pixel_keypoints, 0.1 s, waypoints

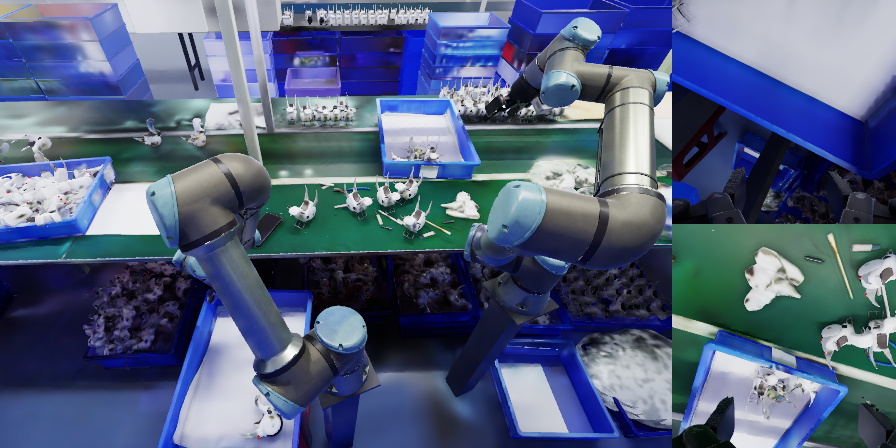R 493 -326 1038, -18 31 93, -93 25 -26, 88. L -251 272 1161, 70 58 43, -23 -38 89, 62. Camera 927, 0 -71 -71

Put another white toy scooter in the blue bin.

L399580497429593499428619492
